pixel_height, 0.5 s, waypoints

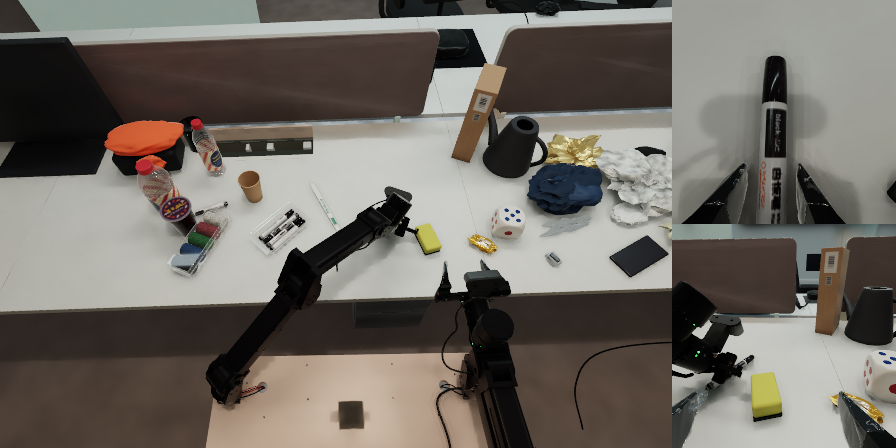R 293 807 395, -7 0 100, 100 0 7, 88. L 157 957 628, 28 76 58, 90 0 -43, 31. Camera 969, -2 84 54, 100 2 0

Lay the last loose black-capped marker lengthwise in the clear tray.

R464266161 L393220020500500500469
